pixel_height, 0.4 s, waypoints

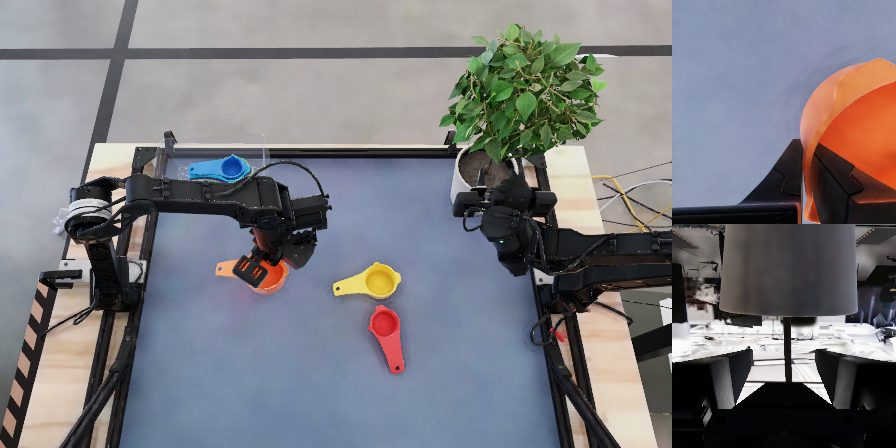R 328 850 499, 1 15 99, -100 2 1, 56. L -118 948 363, -1 100 -1, -53 -1 -85, 2. Camera 1027, 1 91 42, 100 -1 0

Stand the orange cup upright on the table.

R497178179500500500498 L274253091500500501498
